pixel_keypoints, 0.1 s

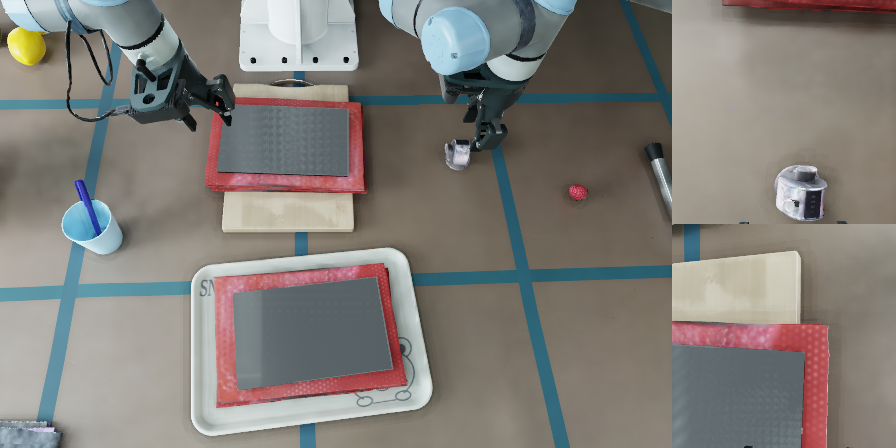R -224 -180 846, 22 40 89, -98 9 20, 66. L 246 -163 851, -5 42 91, -6 -91 42, 61. Camera 799, 5 -41 -91

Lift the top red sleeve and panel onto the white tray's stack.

R341282500397345501355354500 L658298501630340499638391502
